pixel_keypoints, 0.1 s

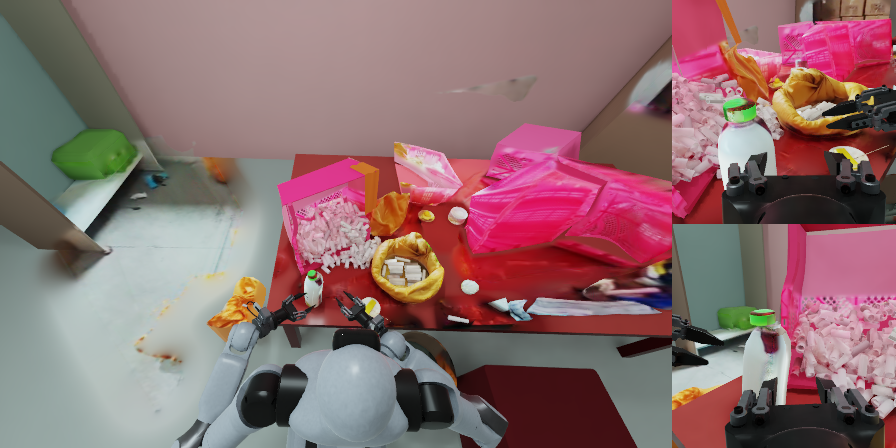R 21 310 1153, -62 -47 63, 78 -48 41, 44. L -111 319 1124, 73 -25 64, 63 62 -47, 65. Camera 1294, 2 -62 -78

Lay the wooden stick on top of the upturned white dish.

R530637503507616507515606503 L457634502485626509475607503
